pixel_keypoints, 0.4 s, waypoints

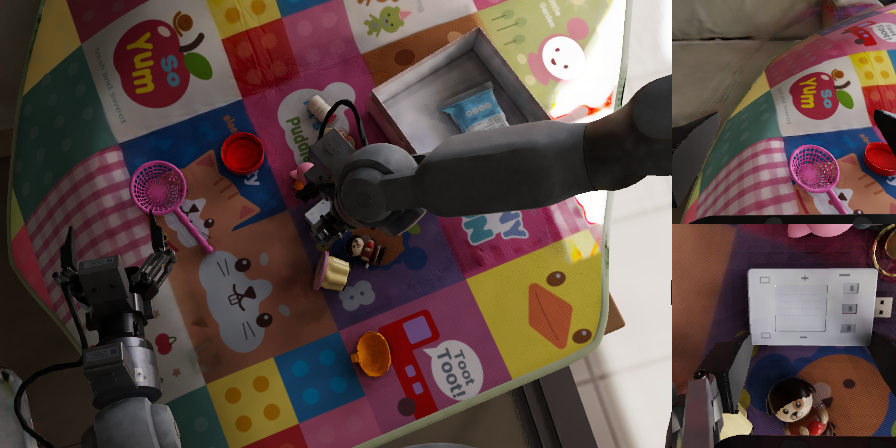R 7 -6 1323, -14 14 98, 75 -63 19, 73. L -277 -6 1106, -20 -84 51, 98 -20 5, 98. Camera 1280, 0 -29 -96

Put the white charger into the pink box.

R520473492488516494524467491
